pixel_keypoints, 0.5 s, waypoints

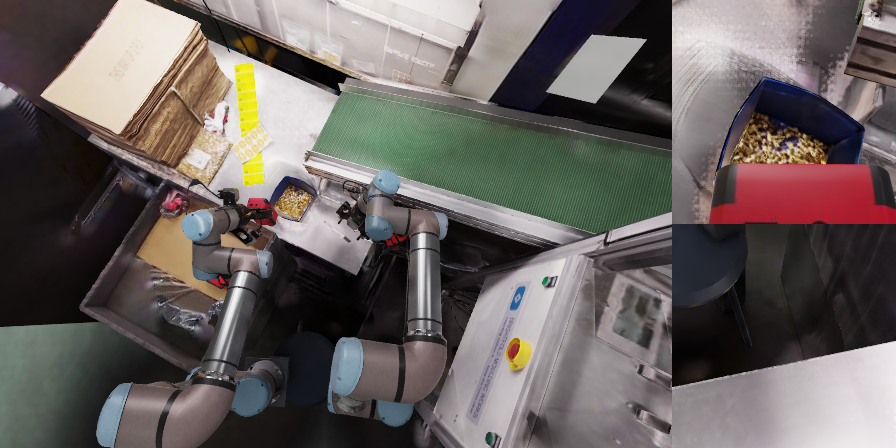R 48 21 1217, -32 46 83, -76 -65 7, 82. L -259 -46 1172, 35 -16 92, 94 5 -35, 80. Camera 2114, -1 -24 -97

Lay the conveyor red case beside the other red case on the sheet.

R521495538529507553506496547 L370487541399493549386506526
